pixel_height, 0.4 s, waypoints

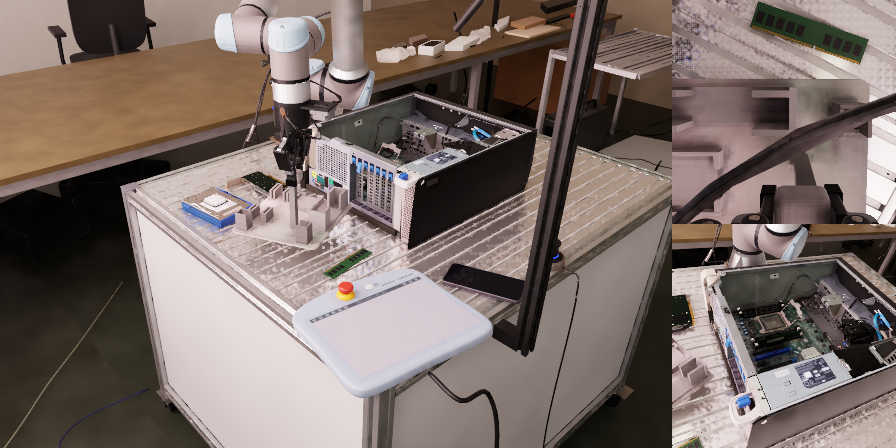R -88 568 1182, 0 100 -1, -38 -1 -93, 31. Camera 746, 0 50 87, 100 0 0

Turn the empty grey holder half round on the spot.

R300183153501535500469
